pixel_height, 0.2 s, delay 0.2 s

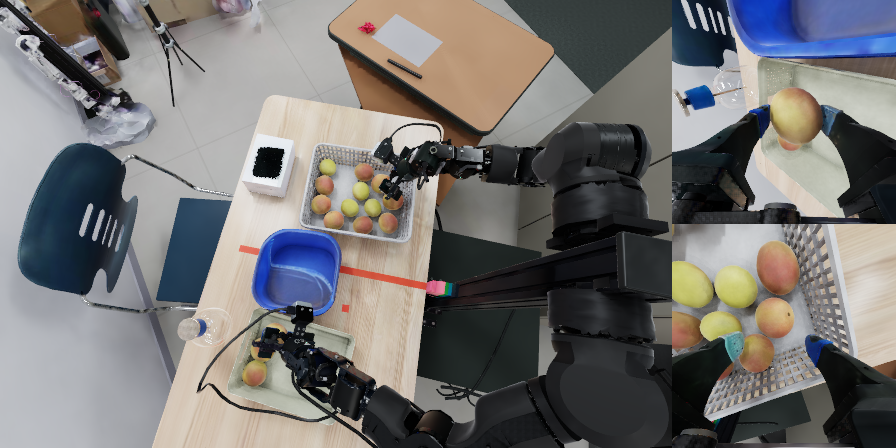R 150 773 373, -26 94 21, 54 -4 84, 69. L -142 761 -35, -54 80 26, 80 59 -13, 52. Camera 850, 0 95 30, 100 0 0

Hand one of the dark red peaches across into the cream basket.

R382183034498500501499 L274333055499500499466
